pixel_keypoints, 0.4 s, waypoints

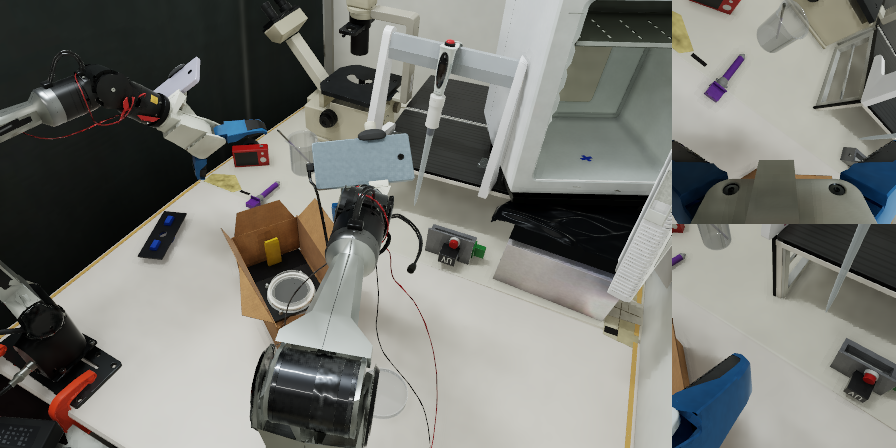R 42 -27 899, 1 -9 100, 99 -10 -2, 61. L -198 -141 1018, 54 19 82, 79 -47 -40, 45. Camera 820, -1 -72 -69

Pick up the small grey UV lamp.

R589562580579526572624542546 L356365500414381499390409501
